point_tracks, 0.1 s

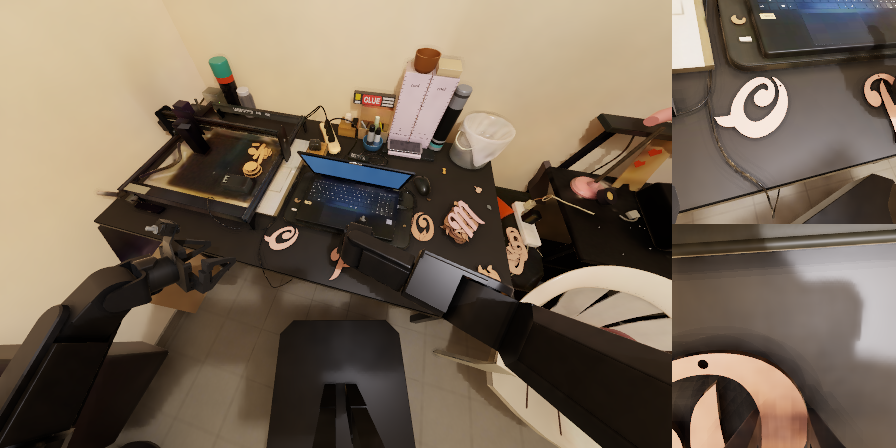R 59 112 663, 0 49 87, 95 27 -15, 20. L -281 69 469, 52 -24 82, 84 32 -44, 99. Base. Camera 644, 1 -50 -86
0: (357.0, 243.0, 0.558)
1: (347.9, 255.6, 0.666)
2: (359.5, 259.1, 0.660)
10: (152.9, 275.8, 0.370)
11: (233.0, 263.2, 0.443)
12: (204.0, 243.8, 0.495)
base: (0.000, 0.000, 0.000)

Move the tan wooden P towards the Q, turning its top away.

0: (356.7, 243.1, 0.558)
1: (348.3, 256.0, 0.665)
2: (358.5, 259.0, 0.660)
10: (153.1, 275.9, 0.371)
11: (233.0, 263.3, 0.443)
12: (204.0, 243.9, 0.495)
